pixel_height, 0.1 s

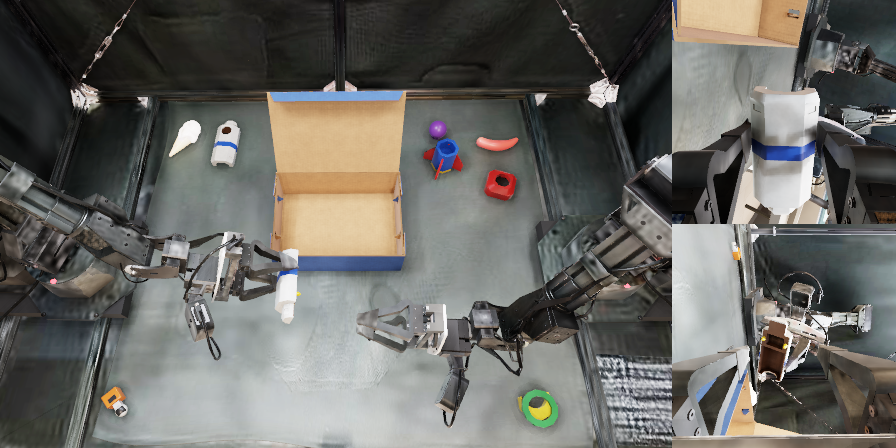R 28 671 158, -100 1 1, -1 -100 0, 60. L -93 690 245, 94 34 -4, 35 -92 19, 47. Camera 828, -2 90 43, 100 2 0

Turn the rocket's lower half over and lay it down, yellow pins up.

R364325157500500500501 L306282153509501481485
